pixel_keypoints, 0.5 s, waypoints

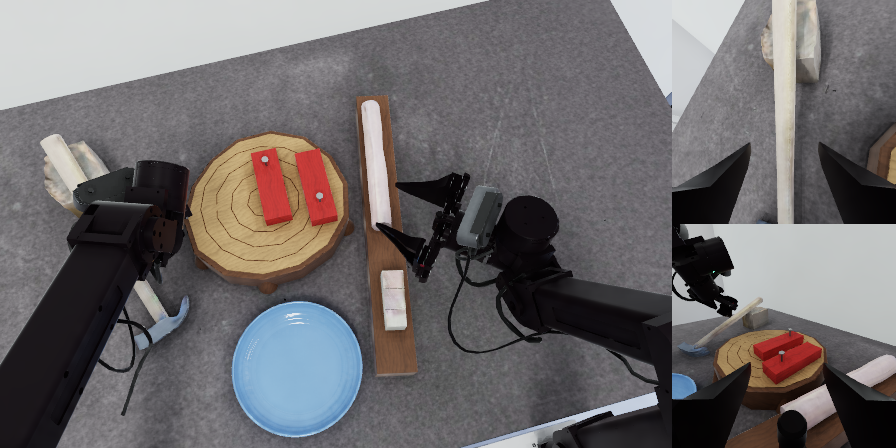R 83 -24 671, -89 -36 27, 44 -82 36, 69. L -317 25 688, -59 4 81, 72 -43 55, 62. Camera 752, -1 -40 -92

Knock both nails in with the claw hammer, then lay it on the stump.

R638522497545517494569438496 L307522518310509512262541518
